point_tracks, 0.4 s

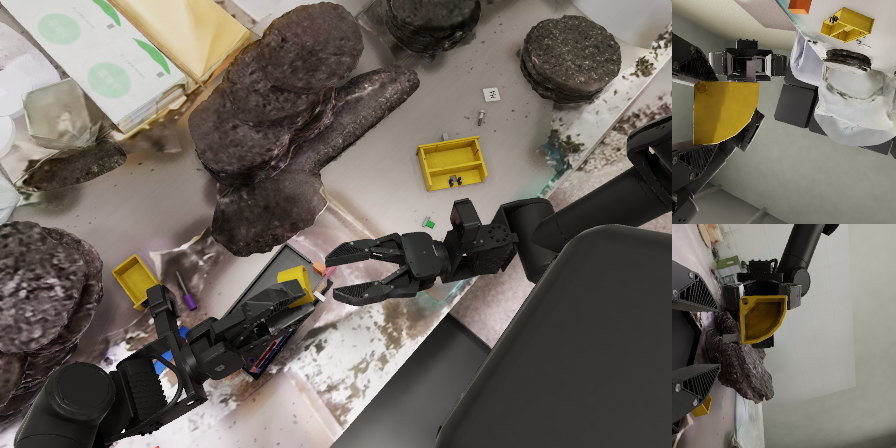R -4 74 747, -98 16 -15, -22 -82 53, 49. L -47 99 676, 85 -51 11, -18 -49 -85, 52. Camera 946, 0 -31 -95
0: (409.9, 259.4, 0.764)
1: (338.6, 294.1, 0.728)
2: (328.6, 253.8, 0.765)
10: (223.7, 344.4, 0.663)
11: (294.8, 286.9, 0.645)
12: (307.7, 306.2, 0.706)

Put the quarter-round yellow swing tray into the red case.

0: (410.0, 259.4, 0.764)
1: (338.7, 294.2, 0.728)
2: (328.6, 253.6, 0.765)
10: (227.0, 339.2, 0.671)
11: (300.5, 287.8, 0.668)
12: (306.4, 296.0, 0.694)
